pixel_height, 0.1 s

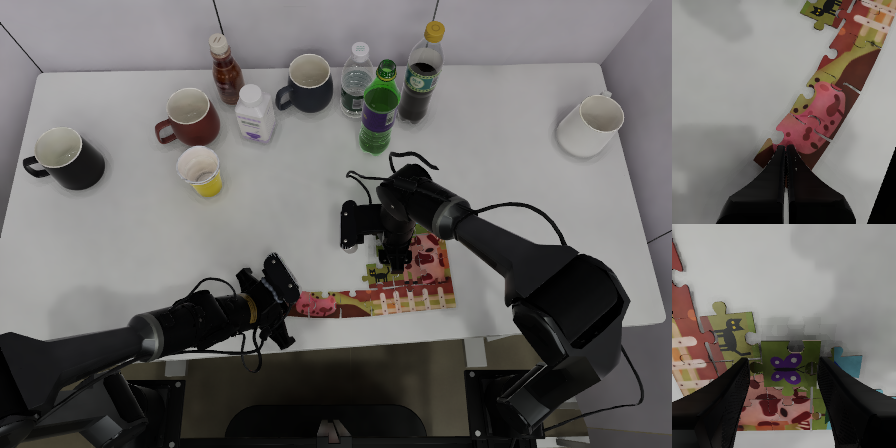R 111 818 267, 2 100 -4, 0 4 100, 55. L -68 834 167, 45 85 28, 55 -2 -83, 0. Camera 848, 2 94 35, 100 -2 0

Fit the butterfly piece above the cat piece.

R383246029501496502489 L283306006497499504500
